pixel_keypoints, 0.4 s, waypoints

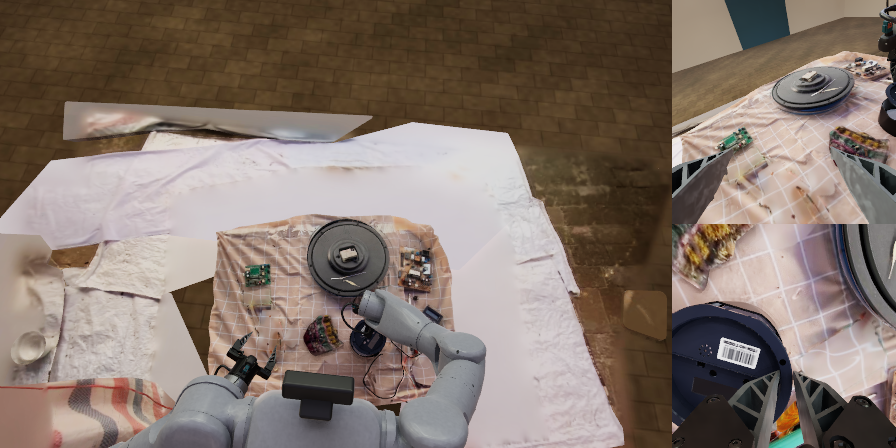R 127 332 1459, 4 35 94, 34 -89 31, 11. L -227 365 1311, 33 -56 76, 86 51 0, 83. Camera 1557, 2 -43 -90

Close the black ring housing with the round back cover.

R536640502534652503536643501 L408724500
